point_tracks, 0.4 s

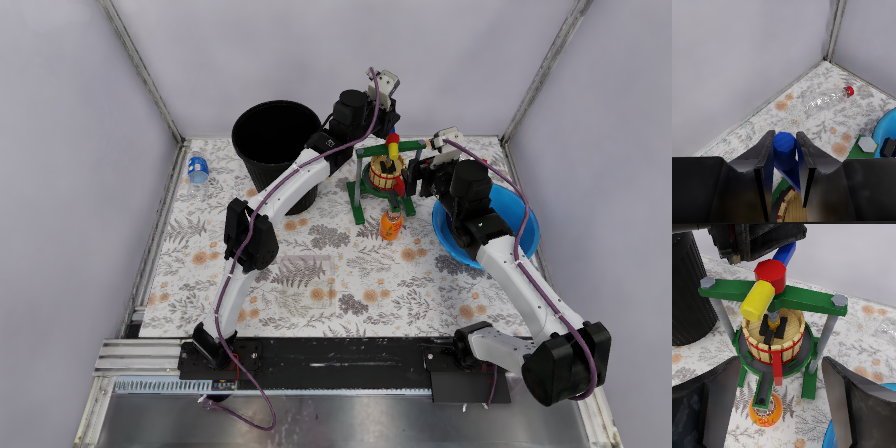R 190 -132 841, -34 -70 63, 94 -31 17, 69. L 144 -277 908, 69 -57 45, 72 59 -36, 18. Camera 961, -1 -51 -86
0: (445.0, 201.3, 0.766)
1: (400.4, 172.6, 0.833)
2: (434.6, 162.0, 0.848)
10: (362.0, 135.6, 0.854)
11: (399.3, 117.6, 0.901)
12: (387.6, 110.3, 0.915)

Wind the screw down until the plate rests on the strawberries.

0: (445.0, 200.7, 0.764)
1: (400.4, 171.4, 0.831)
2: (435.1, 160.9, 0.846)
10: (368.1, 136.8, 0.852)
11: (401.6, 116.8, 0.904)
12: (395.3, 112.9, 0.911)
